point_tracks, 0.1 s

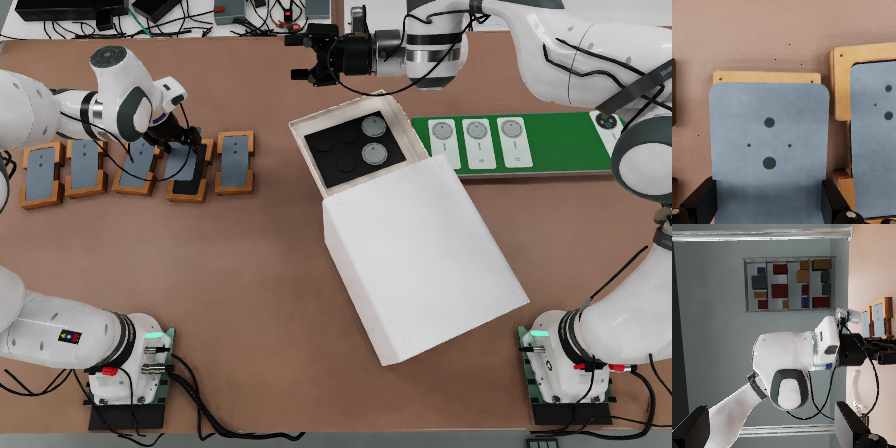R -99 -337 816, -100 3 1, 2 35 94, 89. L -416 -200 1092, 6 34 94, 100 2 -7, 73. Camera 1047, -2 -35 -94
0: (346.2, 56.4, 0.814)
1: (283.4, 37.5, 0.765)
2: (290.8, 77.1, 0.867)
10: (163.1, 125.6, 0.980)
11: (200.3, 150.9, 1.089)
12: (167.2, 150.7, 1.096)

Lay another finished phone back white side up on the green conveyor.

0: (346.2, 56.4, 0.814)
1: (283.4, 37.3, 0.765)
2: (290.8, 77.1, 0.867)
10: (160.4, 106.5, 0.924)
11: (207.3, 131.9, 1.016)
12: (180.8, 136.6, 1.043)
